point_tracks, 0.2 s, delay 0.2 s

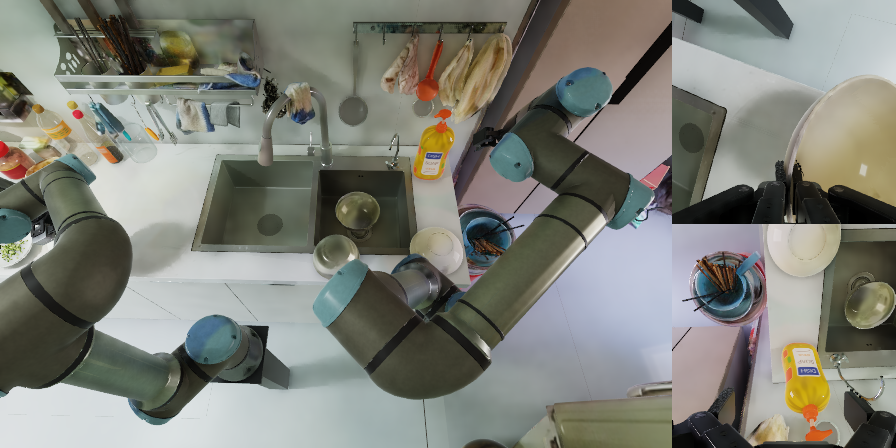R 397 -189 840, 2 6 100, -100 -5 2, 88. L -684 20 978, 28 35 90, -91 40 13, 6. Camera 1229, -2 -50 -87
0: (521.4, 131.8, 0.720)
1: (517.6, 148.9, 0.839)
2: (473.9, 146.8, 0.841)
10: (57.4, 215.6, 0.871)
11: (95.9, 232.6, 0.980)
12: (103.2, 229.1, 0.977)

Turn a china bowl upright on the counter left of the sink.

10: (68.1, 205.9, 0.869)
11: (98.3, 228.6, 0.973)
12: (105.2, 226.7, 0.974)
